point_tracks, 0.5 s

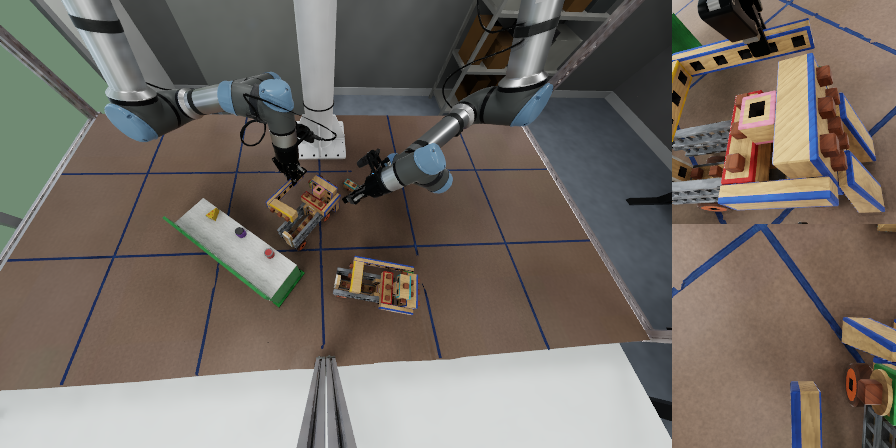R -162 -159 759, -6 52 86, 84 49 -24, 17. L 35 -86 727, -68 25 69, 50 -53 68, 0. Camera 809, 5 -42 -91
0: (287.4, 154.9, 0.656)
1: (288.3, 178.8, 0.763)
2: (296.1, 183.1, 0.754)
10: (373.0, 186.8, 0.644)
11: (347.2, 198.4, 0.734)
12: (344.6, 201.0, 0.720)

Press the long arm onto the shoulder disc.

0: (287.9, 158.1, 0.659)
1: (290.2, 181.1, 0.766)
2: (294.3, 183.7, 0.762)
10: (373.4, 189.2, 0.657)
11: (347.6, 200.2, 0.746)
12: (345.0, 202.6, 0.732)
